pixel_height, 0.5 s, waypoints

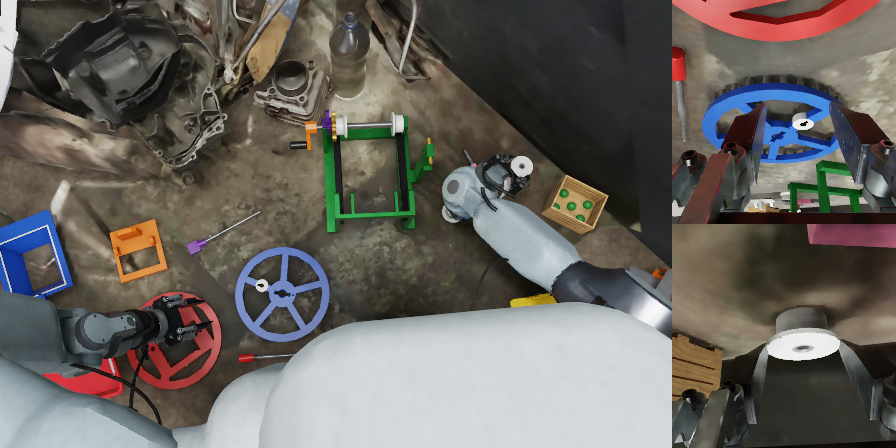R 417 1166 390, 58 70 41, -58 0 82, 49. L -265 1106 62, 46 87 20, -41 1 91, 42. Camera 1194, 0 98 22, 100 0 0

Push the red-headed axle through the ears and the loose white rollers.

R520168029500500500458 L214340073501523499500
